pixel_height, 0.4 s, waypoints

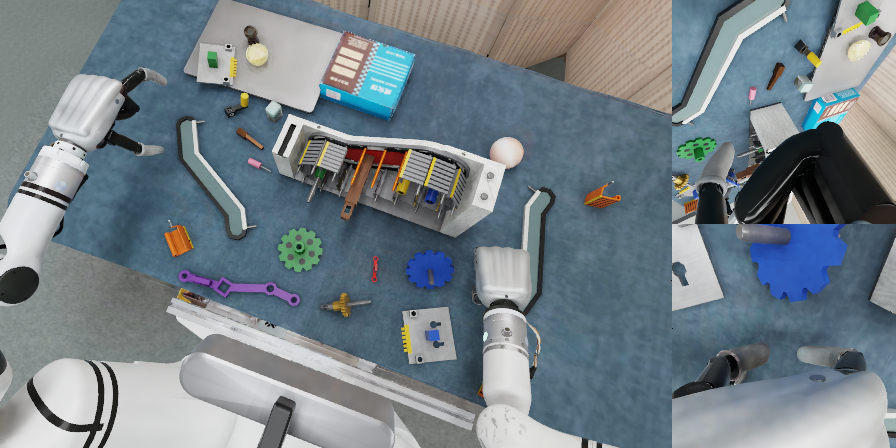R 265 712 79, 0 100 0, 15 0 99, 24, tips 3 98 121, -8 121 145, -14 81 85, -30 80 74, -46 82 67. L -285 563 321, 68 69 24, 14 -45 88, 95, tips 12 70 143, 24 157 146, 22 86 74, 40 82 70, 57 84 62. Camera 751, 1 97 25, 100 -1 0

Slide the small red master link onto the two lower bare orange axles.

R470280005500500500498t500500501i500501500
